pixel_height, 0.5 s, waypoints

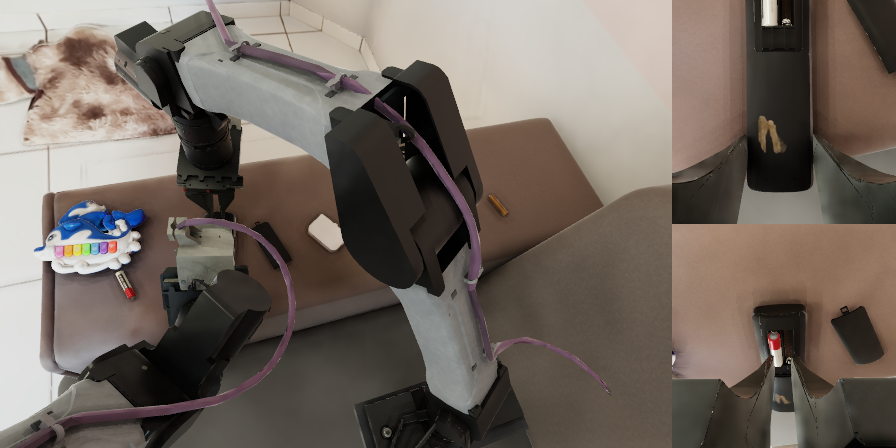R -90 526 280, 2 100 8, 100 -3 3, 12. L -80 567 151, -5 67 74, 100 -1 8, 46. Camera 586, 14 89 44, 99 -16 0

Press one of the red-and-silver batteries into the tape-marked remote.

R214213049492496502499 L216303017500501500454
